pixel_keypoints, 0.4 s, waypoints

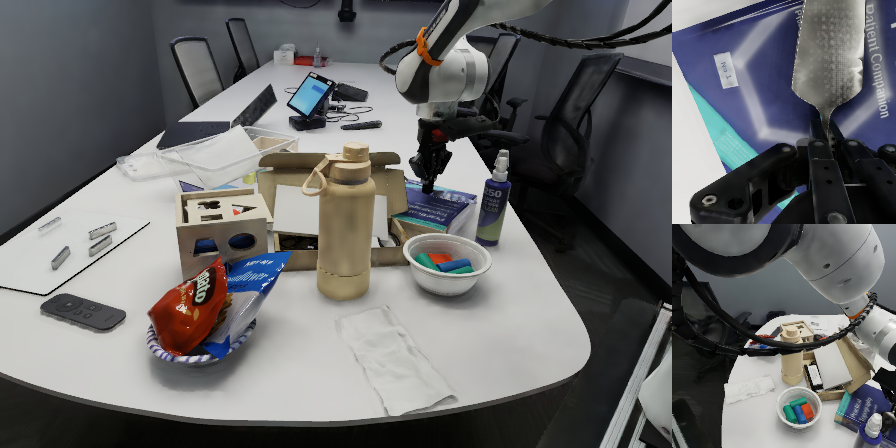R 219 -85 1084, -1 90 43, -77 27 -57, 7. Camera 457, 3 -90 -44

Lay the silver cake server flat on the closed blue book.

R595378512593450510587452513
